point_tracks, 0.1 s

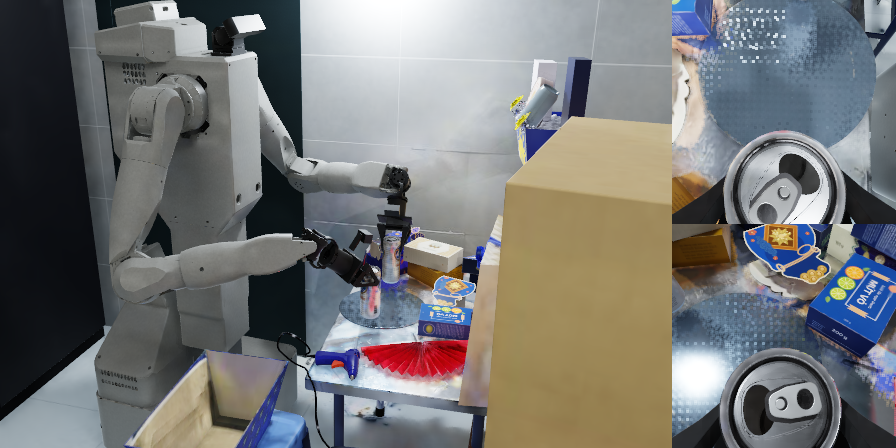R 90 145 1781, 73 44 53, 43 31 -85, 51. L 166 70 1994, -14 95 -27, -98 -8 20, 51. Camera 884, 0 -94 -34
0: (337.0, 260.4, 1.718)
1: (363.7, 273.9, 1.811)
2: (376.4, 284.1, 1.751)
10: (396.4, 209.2, 2.026)
11: (380.0, 246.5, 2.001)
12: (403.9, 248.6, 1.987)

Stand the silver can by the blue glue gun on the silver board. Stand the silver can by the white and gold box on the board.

0: (347.9, 256.4, 1.741)
1: (374.4, 270.5, 1.832)
2: (386.1, 279.7, 1.776)
10: (397.0, 208.9, 2.025)
11: (381.7, 246.5, 2.000)
12: (403.9, 248.4, 1.987)
